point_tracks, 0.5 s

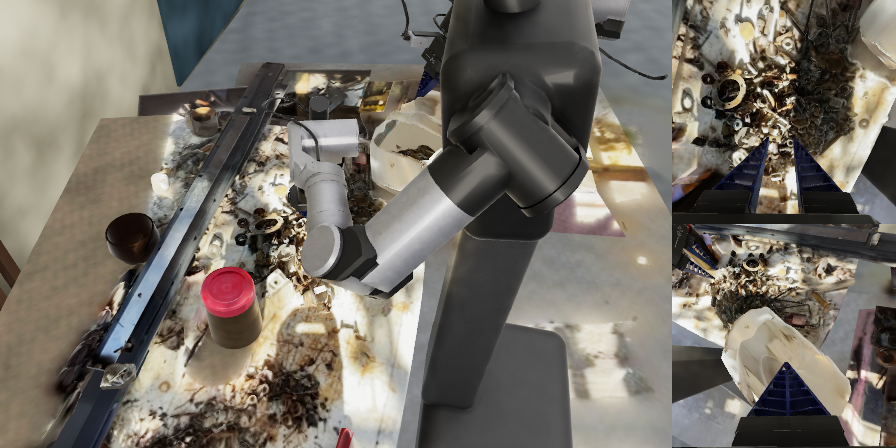R 199 -308 1360, -52 75 41, -22 -58 79, 0. L -35 -13 1208, -4 43 90, 99 -9 8, 36. Camera 985, 0 -68 -73
0: (447.3, 54.5, 1.312)
1: (418.9, 99.1, 1.352)
2: (416.2, 95.8, 1.368)
10: (320.3, 190.9, 1.100)
11: (332.6, 216.6, 1.210)
12: (306.7, 218.9, 1.206)

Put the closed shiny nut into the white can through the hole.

0: (447.4, 54.6, 1.312)
1: (418.9, 99.2, 1.353)
2: (416.2, 95.9, 1.368)
10: (311.9, 203.5, 1.106)
11: (324.4, 229.9, 1.214)
12: (299.3, 232.7, 1.209)
